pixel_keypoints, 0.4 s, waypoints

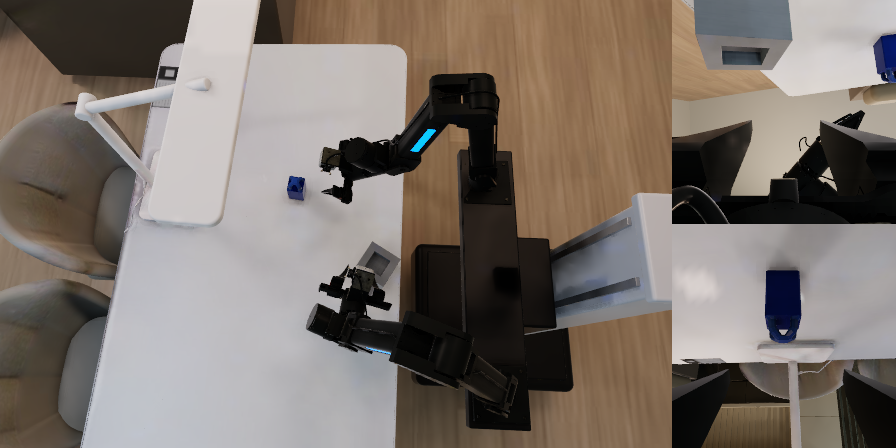R -20 -125 1254, -72 11 69, -14 95 -30, 79. L 58 121 1168, 19 -66 73, -96 -29 -1, 54. Camera 1322, 0 -29 -96

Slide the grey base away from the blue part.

R513423533488414536482459540 L508597570518546570539567560
